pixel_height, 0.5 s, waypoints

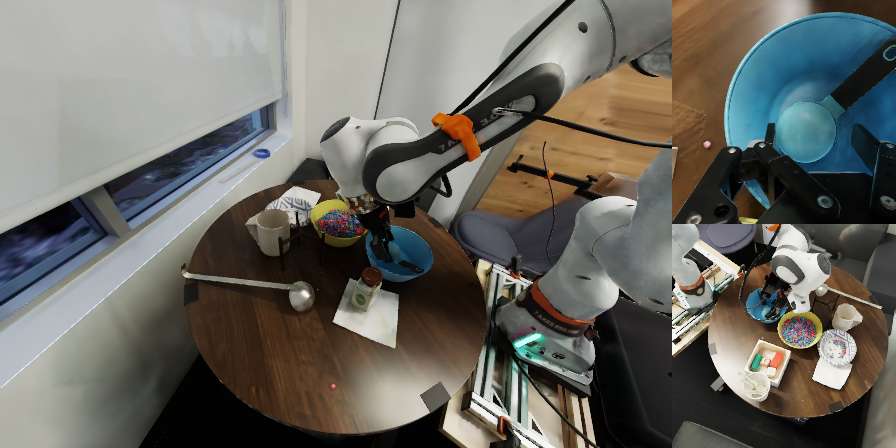R 196 426 411, 54 84 -3, -20 9 -98, 73. Camera 468, 8 65 76, 99 -12 0

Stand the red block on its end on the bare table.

R397231106502507502499
